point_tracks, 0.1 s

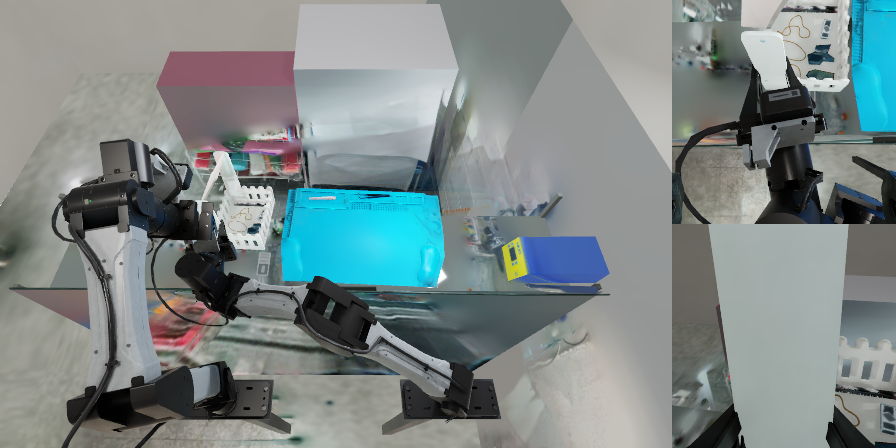R -301 6 891, -16 -78 60, 99 -15 7, 38. L -288 -1 692, 0 8 100, 100 2 0, 98. Camera 886, 0 -54 -84
0: (211.1, 268.1, 0.819)
1: (201.4, 228.1, 0.889)
2: (225.3, 224.5, 0.893)
10: (153.7, 216.9, 0.573)
11: (216.1, 223.8, 0.692)
12: (154.2, 222.7, 0.693)

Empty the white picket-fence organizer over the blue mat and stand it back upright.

0: (213.6, 267.4, 0.820)
1: (210.1, 226.8, 0.892)
2: (218.2, 225.3, 0.893)
10: (153.6, 216.9, 0.573)
11: (216.1, 223.7, 0.692)
12: (154.2, 222.7, 0.692)
